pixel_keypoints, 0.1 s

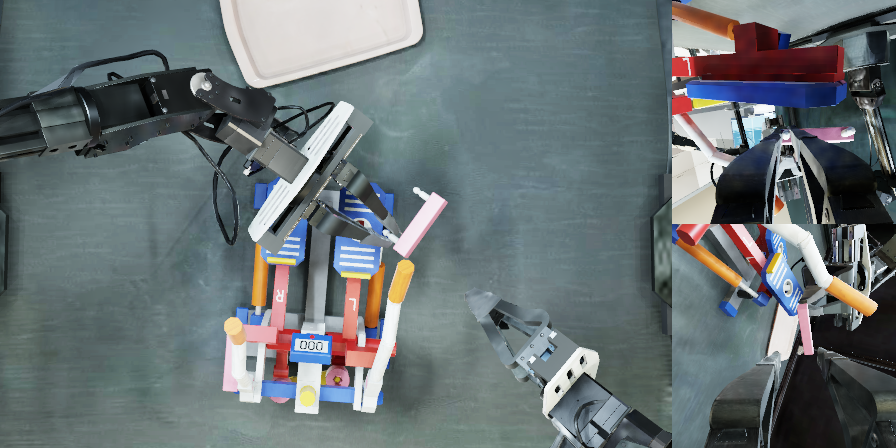R 131 74 673, -68 -53 50, -34 -37 -86, 27. L 48 9 710, 77 52 37, 58 -81 -7, 5. Camera 871, 2 -3 -100

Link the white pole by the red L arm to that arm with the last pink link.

R747739514641617507633597499 L456425495560524493546550492
